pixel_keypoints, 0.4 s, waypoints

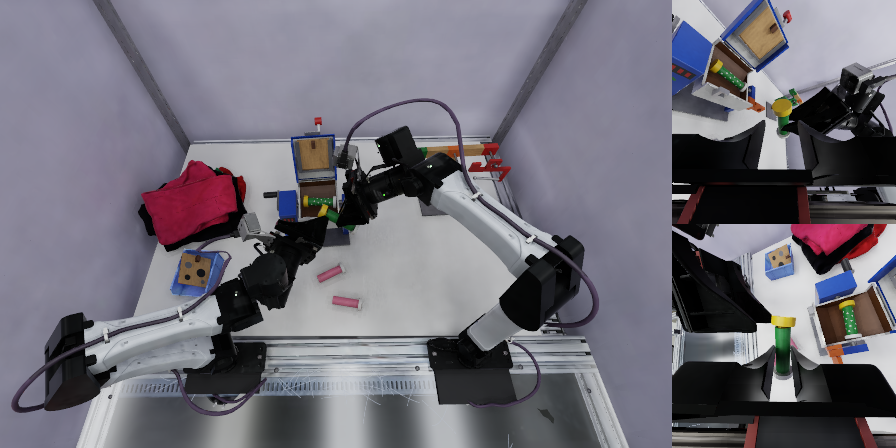R 12 -16 709, -85 30 42, 13 -66 74, 22. L -43 3 683, 25 -80 54, 43 -41 -80, 52. Camera 860, -2 -51 -86

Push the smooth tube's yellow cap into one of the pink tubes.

R553462504504493517505484493 L464574500488490496474512504
